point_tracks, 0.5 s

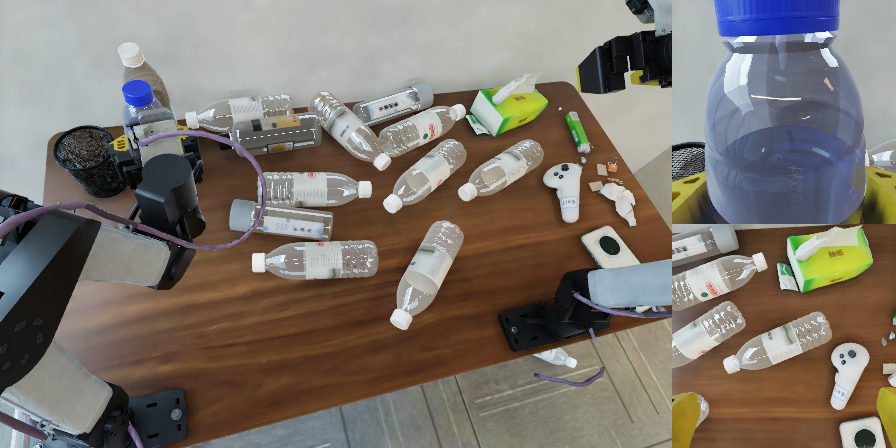R 399 -209 580, -23 -1 97, 96 -16 23, 94. L -292 -137 637, -45 -78 45, 88 -29 37, 67. Camera 671, 12 -46 -88
0: (705.9, 43.9, 0.463)
1: (579.7, 82.4, 0.567)
2: (643.6, 76.4, 0.593)
10: (172.1, 193.6, 0.584)
11: (180.2, 131.8, 0.654)
12: (122.6, 143.4, 0.621)

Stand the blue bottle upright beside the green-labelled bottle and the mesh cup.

0: (705.9, 43.9, 0.463)
1: (579.7, 82.4, 0.567)
2: (643.6, 76.5, 0.593)
10: (172.5, 204.9, 0.600)
11: (164.0, 141.8, 0.652)
12: (134.2, 150.9, 0.638)
